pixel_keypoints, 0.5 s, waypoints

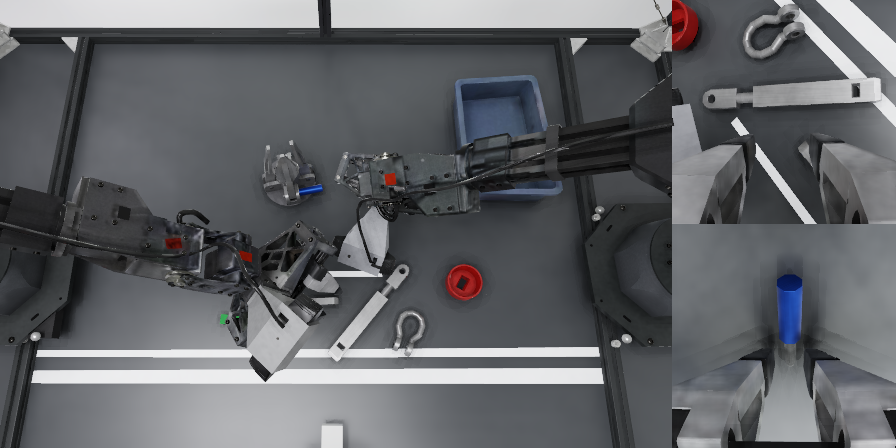R 88 -57 739, 14 -4 99, -93 -33 12, 16. L -11 98 594, 62 33 71, -59 79 15, 30. Camera 704, -1 -29 -96

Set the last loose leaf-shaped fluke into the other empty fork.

R555432441567443451547433450 L398601612472644569477595593
